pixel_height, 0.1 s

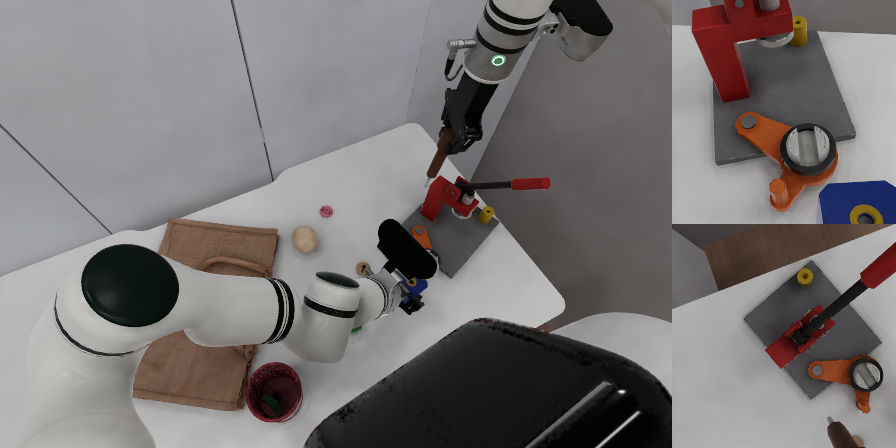R 173 432 404, -5 100 8, 15 9 -99, 26. L 126 664 256, 41 82 39, 63 6 -77, 51. Camera 776, 0 86 51, 100 0 0

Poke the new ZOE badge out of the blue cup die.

R466122340505505489489 L408285116506486489489
